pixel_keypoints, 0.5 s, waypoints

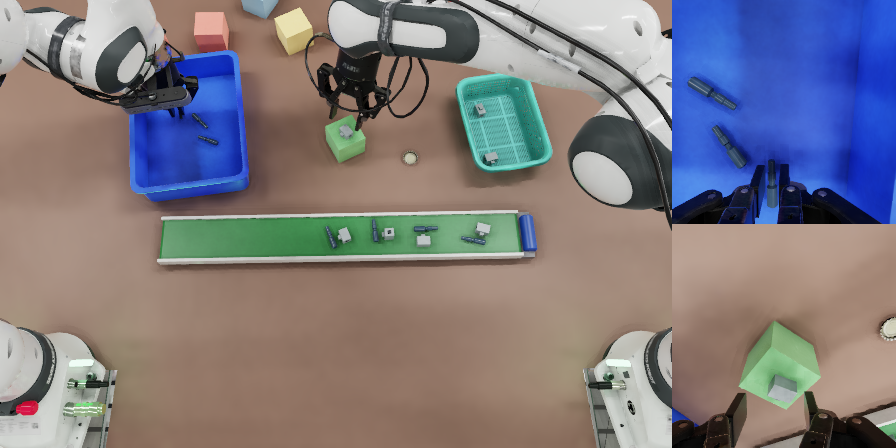R 20 -204 1070, -16 63 76, 90 41 -16, 49. L -337 -242 1160, 2 34 94, -98 18 -5, 13. Camera 1038, -2 -34 -94

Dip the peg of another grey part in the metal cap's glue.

R548268541504330512526361507 L323277500332330500350326500
